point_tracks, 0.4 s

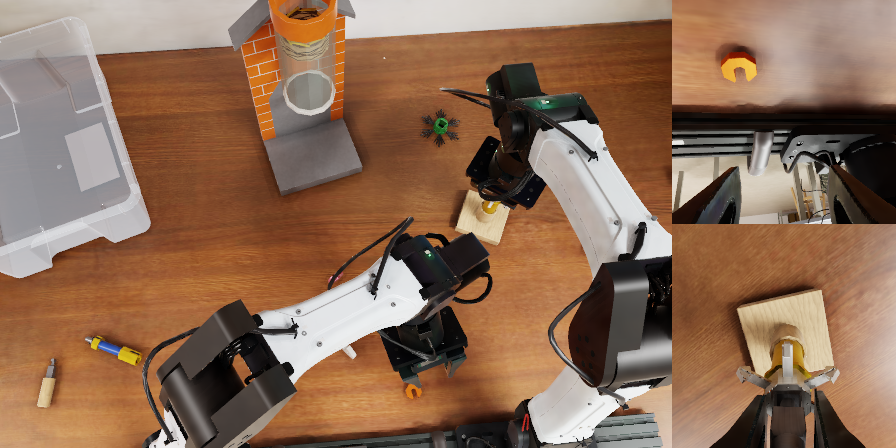R 248 -50 850, 9 26 96, 83 51 -21, 22. L 135 211 777, 26 75 61, 94 -33 1, 42. Camera 893, 0 -37 -93
0: (516.1, 163.1, 0.735)
1: (486.4, 184.8, 0.855)
2: (510.9, 198.4, 0.846)
10: (418.0, 319.7, 0.704)
11: (453.5, 367.6, 0.777)
12: (411.6, 382.4, 0.777)

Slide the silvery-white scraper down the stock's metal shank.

0: (519.4, 162.7, 0.736)
1: (488.0, 185.4, 0.855)
2: (511.7, 198.2, 0.847)
10: (417.1, 329.9, 0.716)
11: (442.7, 376.8, 0.795)
12: (402.0, 389.8, 0.790)
